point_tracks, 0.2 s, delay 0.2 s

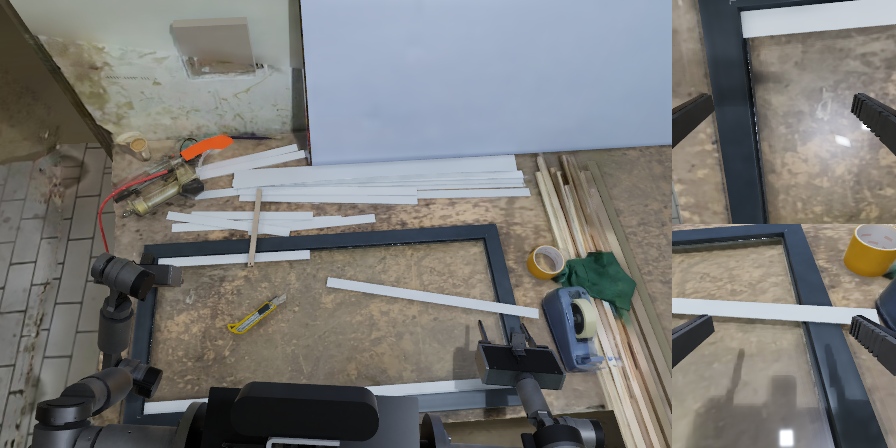R 388 241 1138, 5 -42 91, 100 7 -2, 92. L -430 140 1191, -2 20 98, 100 2 1, 92. Camera 1221, 0 -46 -89
0: (516.6, 361.7, 1.029)
1: (477.9, 325.0, 1.139)
2: (525.9, 328.8, 1.137)
10: (142.2, 276.3, 1.074)
11: (183.4, 281.4, 1.192)
12: (137.4, 280.5, 1.190)

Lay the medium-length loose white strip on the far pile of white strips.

0: (511.6, 355.1, 1.045)
1: (471.7, 323.2, 1.156)
2: (518.9, 323.9, 1.156)
10: (142.5, 275.6, 1.072)
11: (183.7, 280.8, 1.191)
12: (137.7, 279.9, 1.189)
